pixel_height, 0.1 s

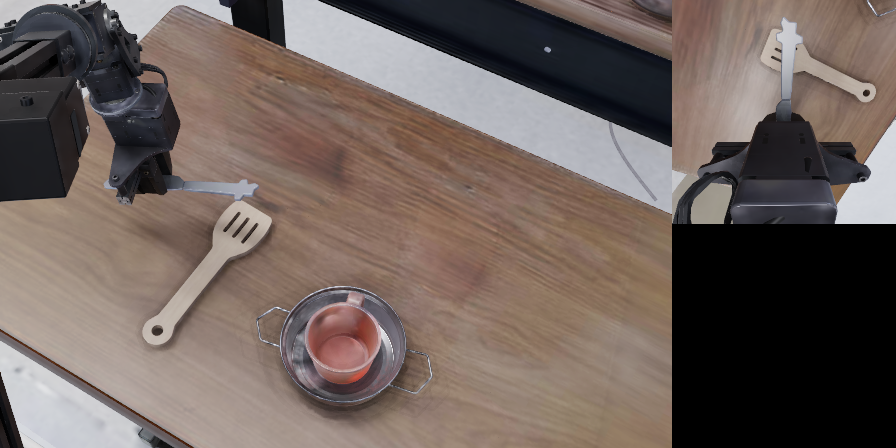R -152 564 404, 10 99 -4, -14 -2 -99, 15. Camera 635, 0 84 54, 100 0 0

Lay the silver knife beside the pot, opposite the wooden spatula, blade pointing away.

R152173074502500502485
